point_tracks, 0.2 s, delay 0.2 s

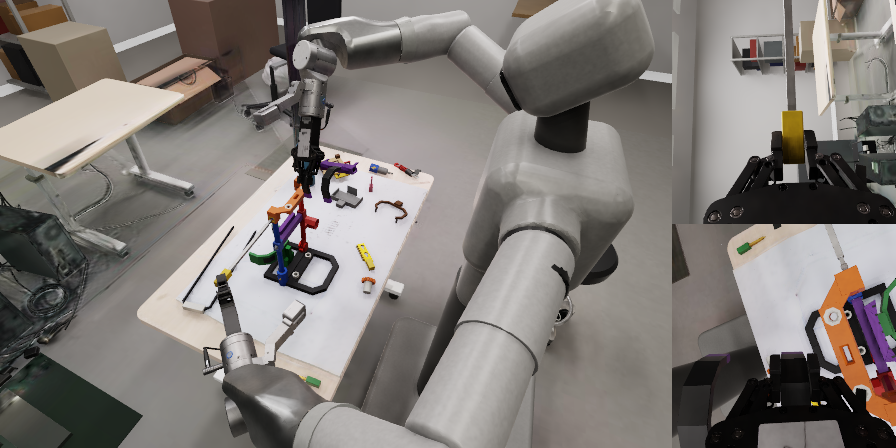R -71 -105 833, -11 98 18, -69 -21 70, 20. L -225 119 730, -38 -65 66, -2 72 69, 16. Camera 844, 0 -72 -69
0: (310.2, 123.9, 0.811)
1: (310.5, 179.0, 0.819)
2: (299.5, 176.9, 0.847)
10: (234.7, 334.4, 0.650)
11: (224.7, 288.9, 0.742)
12: (221.3, 277.9, 0.717)

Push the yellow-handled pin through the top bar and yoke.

0: (310.2, 123.9, 0.811)
1: (307.7, 178.5, 0.826)
2: (302.1, 177.5, 0.840)
10: (238.6, 329.2, 0.658)
11: (227.6, 282.3, 0.744)
12: (225.8, 276.2, 0.730)
